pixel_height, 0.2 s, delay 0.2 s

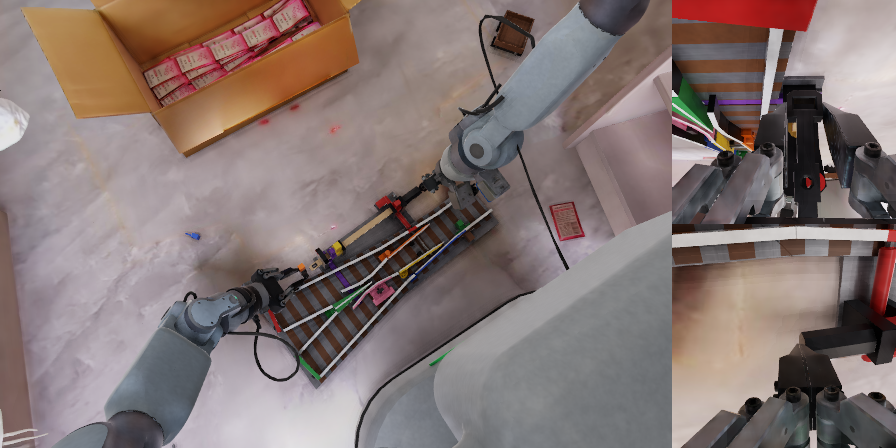R 191 1038 348, -25 97 4, -78 -18 -60, 0. L -76 1037 153, 57 71 41, -59 0 81, 22. Camera 1089, 0 97 25, 100 0 0

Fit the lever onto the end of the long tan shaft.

R421189051500500500500 L305272053500500500478
